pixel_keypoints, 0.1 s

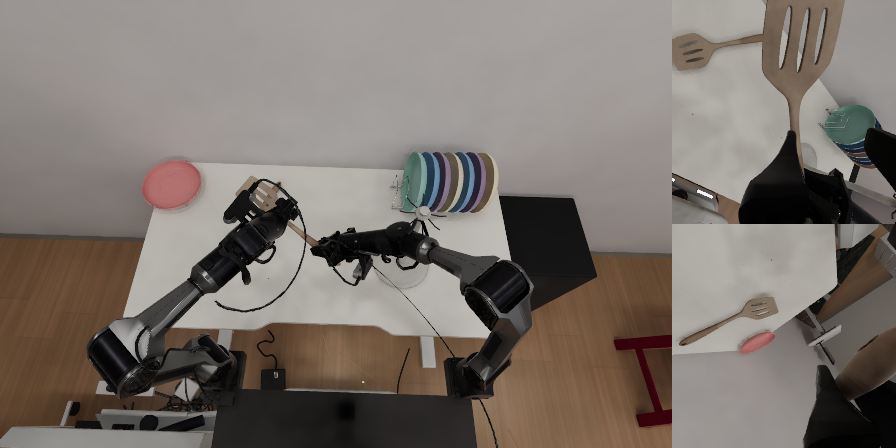R -45 62 956, -87 11 48, -38 49 -79, 20. L -126 -14 875, 15 -21 97, 66 -71 -26, 59. Camera 1141, 2 -46 -89

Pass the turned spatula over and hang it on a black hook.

R535543514495546512493553532 L429511501458474502435514502
